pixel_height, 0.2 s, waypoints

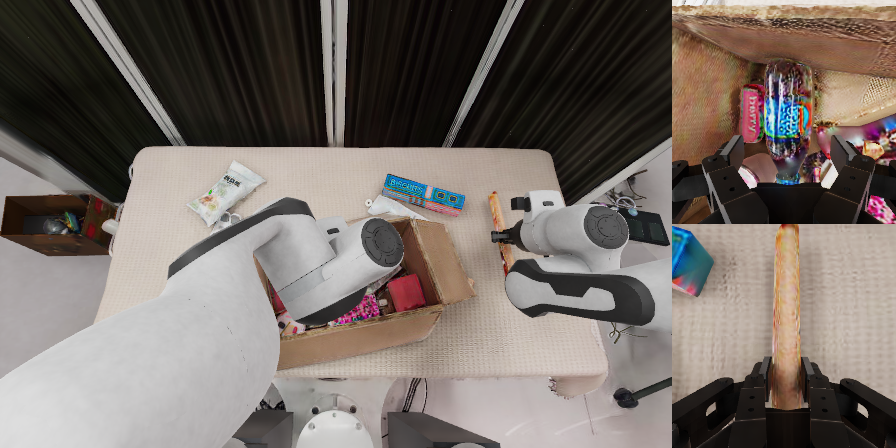R 418 822 319, -2 95 32, 100 1 3, 24. L -52 744 188, -35 93 7, 89 31 35, 72. Camera 862, 0 92 40, 100 0 0

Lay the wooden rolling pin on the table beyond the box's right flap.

R503237034501500500477 L310283108500500500501
